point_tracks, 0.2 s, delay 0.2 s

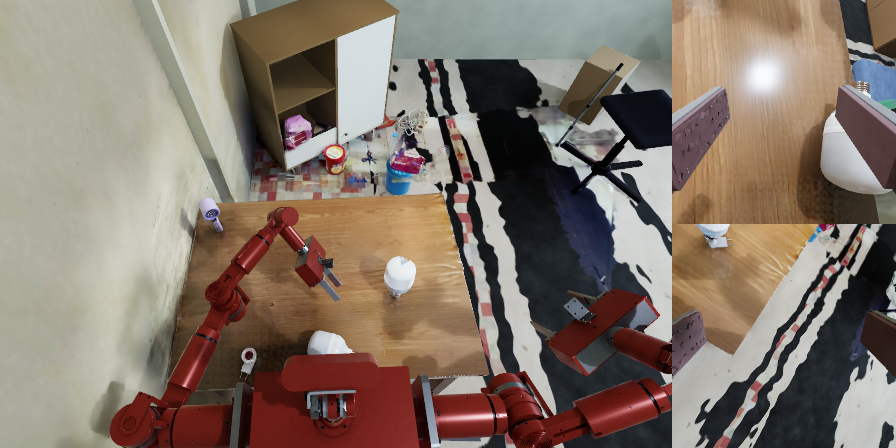R 462 184 818, -4 -3 100, 78 -63 1, 94. L 1 208 1222, 58 74 34, -6 46 -89, 64. Camera 1263, -1 -54 -84
0: (596.0, 328.2, 0.698)
1: (534.5, 328.3, 0.817)
2: (576.2, 294.2, 0.819)
10: (313.6, 263.1, 1.180)
11: (335.5, 298.4, 1.184)
12: (337.1, 282.1, 1.259)

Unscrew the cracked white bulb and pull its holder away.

0: (596.0, 328.3, 0.698)
1: (534.5, 328.2, 0.817)
2: (576.3, 294.1, 0.818)
10: (316.7, 252.5, 1.135)
11: (340.6, 287.3, 1.153)
12: (342.7, 267.9, 1.220)
